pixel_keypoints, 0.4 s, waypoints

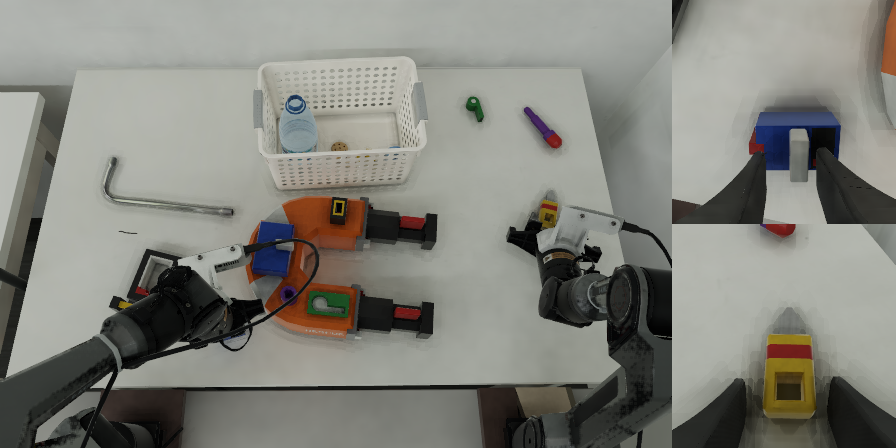R 362 1 916, 22 -49 84, 96 26 -10, 43. L -174 156 804, -5 32 95, 96 -25 14, 27. Camera 856, 1 -39 -92

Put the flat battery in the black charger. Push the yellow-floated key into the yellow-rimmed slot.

R718550506691485505731501504 L372636512403645511371659511
